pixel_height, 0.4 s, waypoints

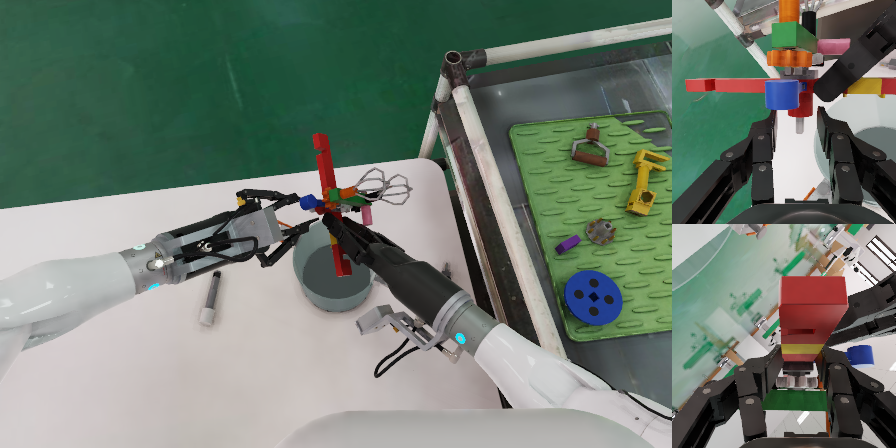R 3 788 345, -67 27 69, -61 -74 -30, 26. L -45 777 361, 72 47 51, 31 43 -84, 32. Camera 1037, 0 92 40, 100 0 0

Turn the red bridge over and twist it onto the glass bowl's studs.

R338222250500500500474 L314211253500499499501
